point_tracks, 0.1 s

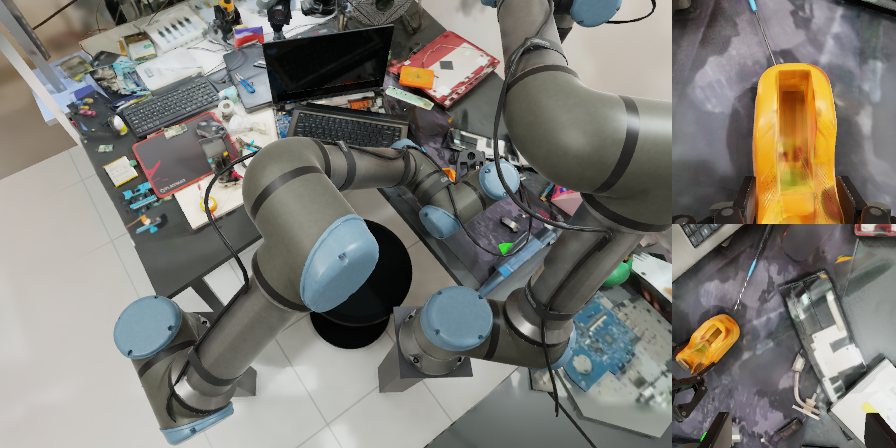R 426 -317 985, -12 58 81, 66 -56 50, 87. L 302 -68 1099, -3 4 100, 100 -3 3, 56. Camera 972, 1 -46 -89
0: (540.9, 44.7, 0.888)
1: (504.3, 100.5, 0.958)
2: (524.5, 82.6, 1.012)
10: (464.8, 193.2, 0.979)
11: (463.4, 198.0, 1.100)
12: (435.2, 198.6, 1.098)

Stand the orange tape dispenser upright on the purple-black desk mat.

0: (540.9, 44.6, 0.888)
1: (504.3, 100.5, 0.958)
2: (524.5, 82.6, 1.012)
10: (464.8, 193.2, 0.979)
11: (461.4, 198.0, 1.100)
12: (437.2, 198.6, 1.098)
